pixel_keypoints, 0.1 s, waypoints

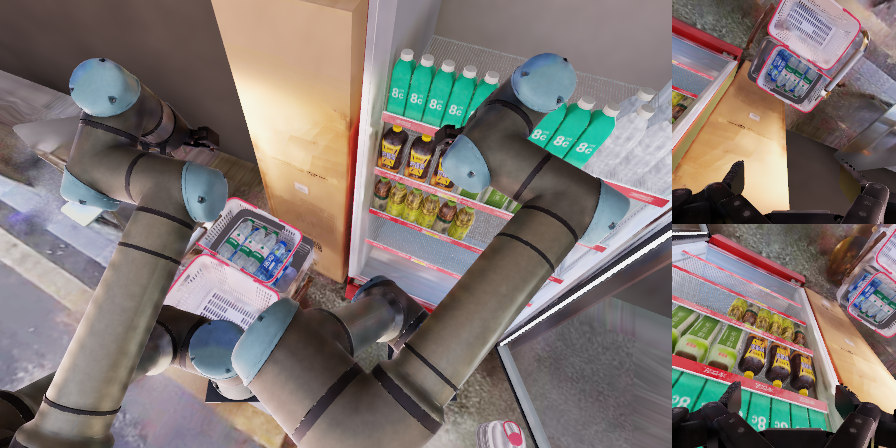R 273 -167 789, 0 6 100, -100 0 0, 87. L -312 -164 790, -2 5 100, -100 2 -2, 87. Camera 1009, 0 -53 -85

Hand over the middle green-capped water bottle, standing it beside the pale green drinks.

L334364509337389508377388507
